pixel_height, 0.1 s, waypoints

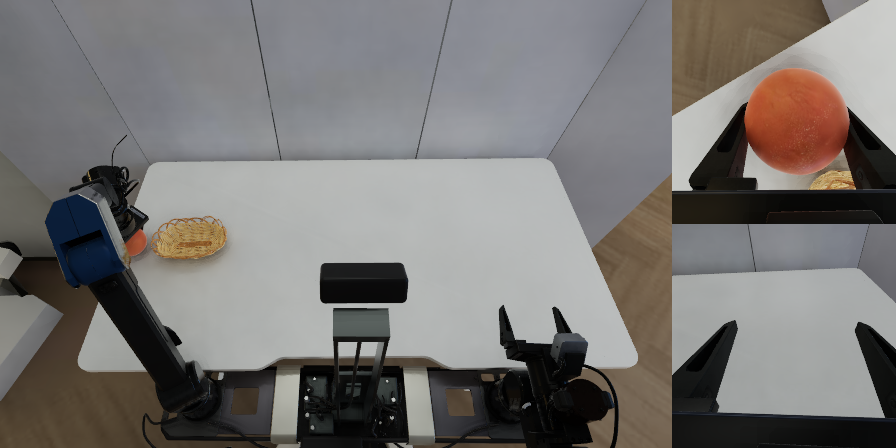R 359 692 267, 3 1 100, 100 4 -3, 97. L -517 791 497, -30 94 16, 48 0 88, 68. Camera 830, -1 82 57, 100 1 0

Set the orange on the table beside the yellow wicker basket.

L130241036499500499461
